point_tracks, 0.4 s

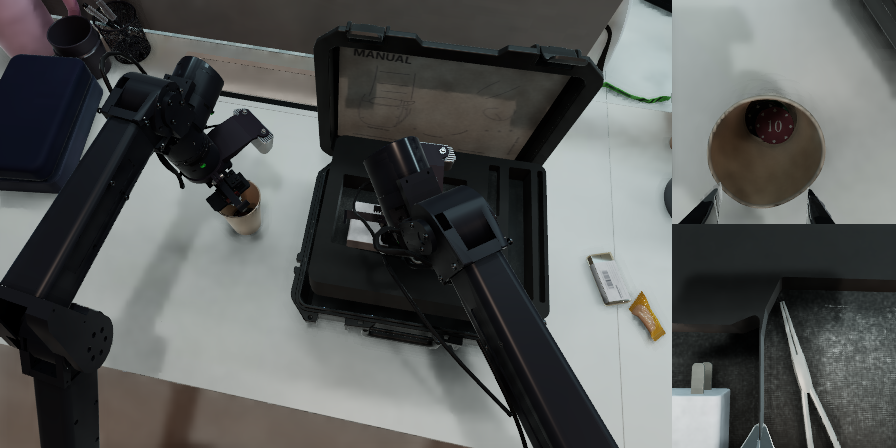R 100 -3 653, 7 -5 100, 99 14 -6, 1. L -170 -55 734, 16 31 94, 64 69 -34, 44. Camera 778, 0 -42 -91
0: (417.0, 226.9, 0.533)
1: (400.3, 221.0, 0.653)
2: (415.7, 223.2, 0.652)
10: (193.0, 154.2, 0.621)
11: (238.7, 202.6, 0.723)
12: (215.7, 175.4, 0.745)

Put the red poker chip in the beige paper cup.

0: (400.4, 228.4, 0.552)
1: (389.9, 222.0, 0.672)
2: (403.9, 224.0, 0.670)
10: (192.9, 154.0, 0.621)
11: (238.5, 202.3, 0.723)
12: (215.7, 175.3, 0.745)
